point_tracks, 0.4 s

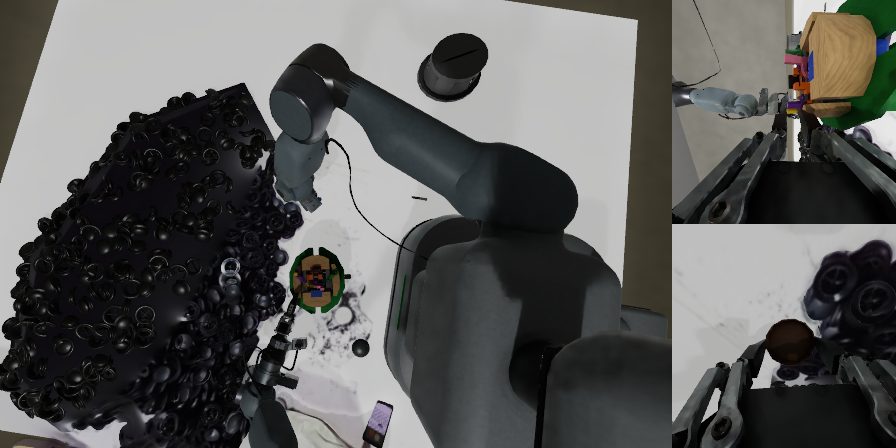R -138 -121 1123, -12 -5 99, -76 65 -6, 67. L -118 214 953, 34 -92 19, -3 19 98, 17. Camera 1187, 0 -12 -99
0: (296.1, 187.0, 1.004)
1: (305.9, 181.2, 1.126)
2: (286.8, 197.2, 1.121)
10: (281.2, 336.5, 0.930)
11: (296.7, 296.2, 0.971)
12: (295.5, 296.5, 0.935)

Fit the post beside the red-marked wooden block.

0: (293.1, 196.6, 0.957)
1: (303.1, 197.3, 1.078)
2: (293.2, 207.0, 1.076)
